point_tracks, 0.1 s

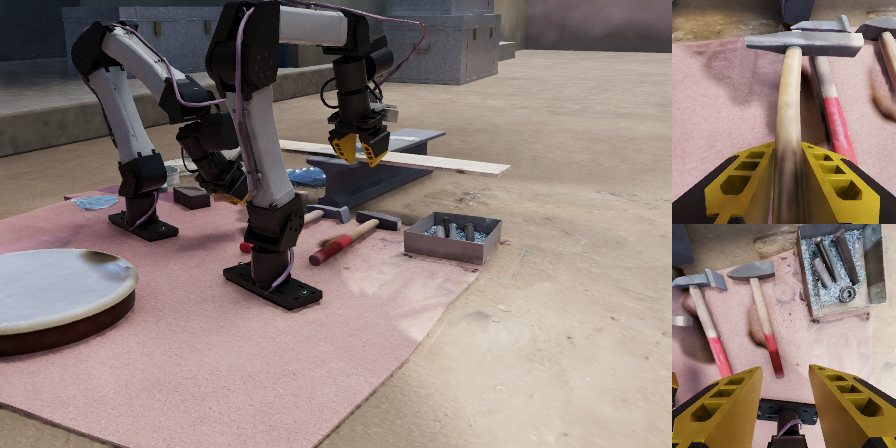R 49 -122 1341, 15 88 45, 79 17 -59, 46. L -202 -51 1485, 44 68 59, 75 8 -65, 21. Camera 454, 0 -96 -29
0: (353.2, 97.5, 1.288)
1: (348.1, 156.9, 1.361)
2: (376.3, 160.9, 1.322)
10: (207.5, 157.2, 1.414)
11: (245.5, 200.1, 1.471)
12: (232.3, 199.0, 1.498)

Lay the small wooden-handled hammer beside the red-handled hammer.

0: (354.7, 94.3, 1.285)
1: (351.5, 152.1, 1.364)
2: (379.7, 156.4, 1.325)
10: (196.4, 176.7, 1.440)
11: (228.9, 211.0, 1.525)
12: (221.9, 209.6, 1.535)
